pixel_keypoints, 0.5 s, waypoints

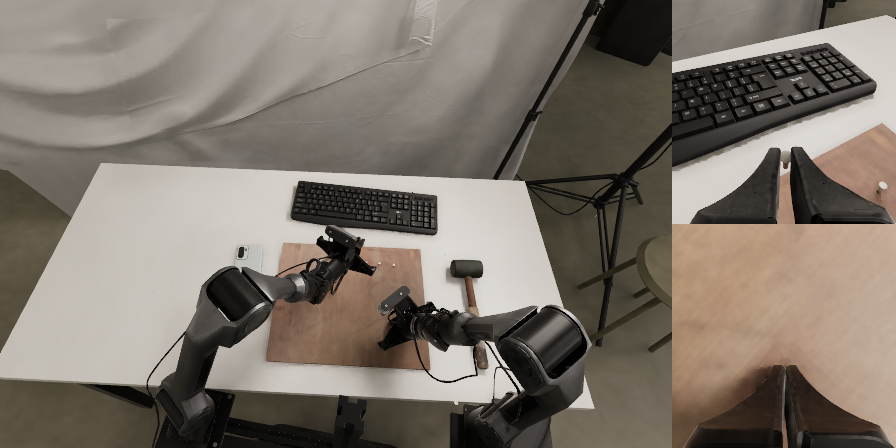R 147 249 950, -28 19 94, 79 -50 34, 0. L 60 49 987, 52 -40 76, 83 46 -32, 6. Camera 946, 1 -56 -83

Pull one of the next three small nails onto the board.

R584663504560666503566659503 L494560464519538480513533478
